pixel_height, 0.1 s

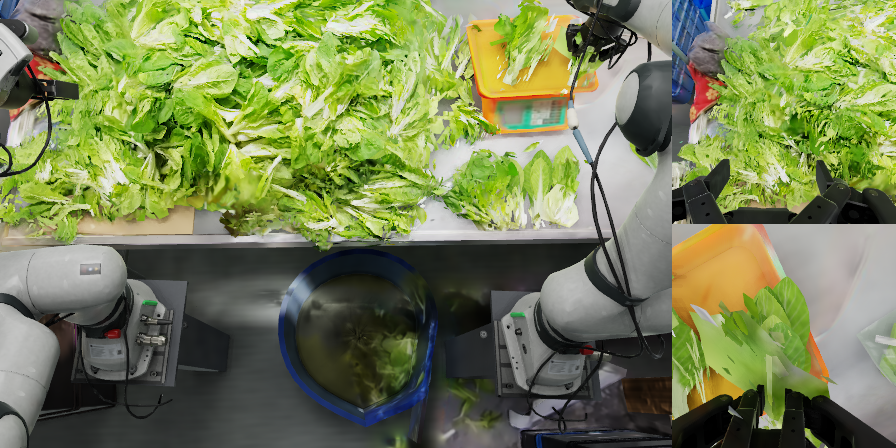R 583 1037 740, -2 99 -10, 92 -3 -38, 22. L -523 814 515, 3 89 45, 100 -1 -5, 89. Camera 1193, 0 95 31, 100 0 0

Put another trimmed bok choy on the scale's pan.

R576061147499497504499
